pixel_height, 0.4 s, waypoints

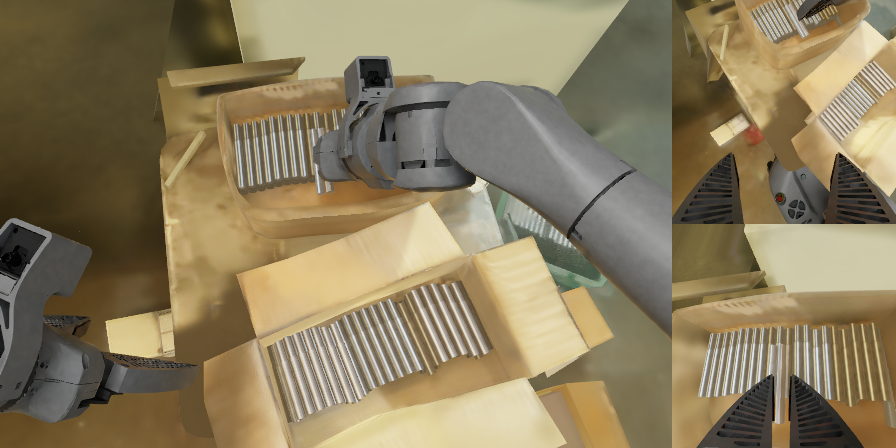R 18 710 338, -22 90 37, 97 18 14, 19. L -181 572 58, 23 96 13, 91 -17 -38, 119. Base. Camera 1508, 3 95 32, 100 -3 0

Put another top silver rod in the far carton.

R337167852488490506499 L134350936 B500500500
